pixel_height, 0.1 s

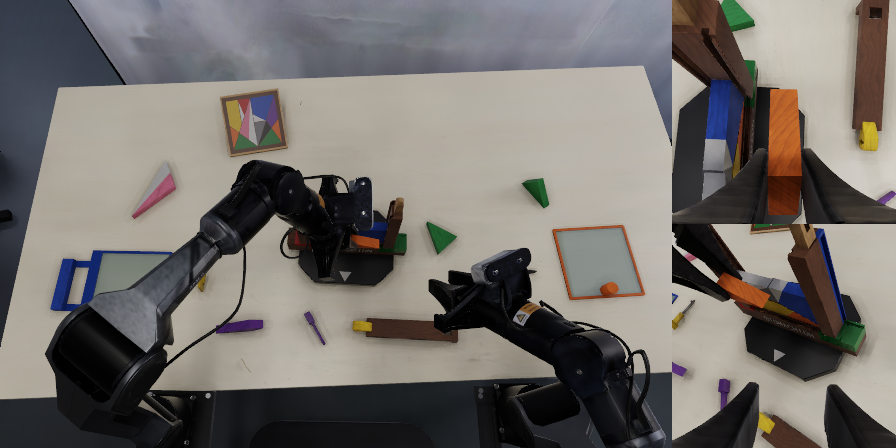R 158 683 177, -55 63 54, 83 36 42, 33. L 17 717 259, 48 88 0, -2 1 -100, 15. Camera 907, -1 93 37, 100 1 0

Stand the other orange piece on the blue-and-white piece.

R446283224500500500501 L355237165498504500485
